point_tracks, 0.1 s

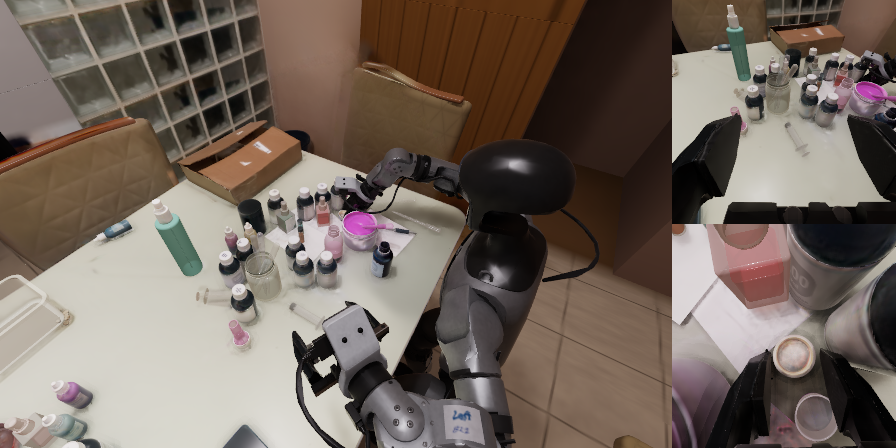R 26 -28 921, -56 57 59, 1 -71 70, 36. L -17 138 448, -50 -40 77, 85 -41 33, 80. Camera 654, 0 -70 -72
0: (370.9, 187.5, 0.849)
1: (344.9, 221.0, 0.901)
2: (344.7, 207.6, 0.940)
10: (374.5, 390.1, 0.355)
11: (353.7, 304.3, 0.464)
12: (292.6, 340.9, 0.431)

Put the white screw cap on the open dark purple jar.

0: (370.9, 187.4, 0.850)
1: (344.9, 220.4, 0.903)
2: (344.7, 208.1, 0.939)
10: (374.6, 390.0, 0.355)
11: (352.6, 304.9, 0.464)
12: (293.8, 340.1, 0.432)
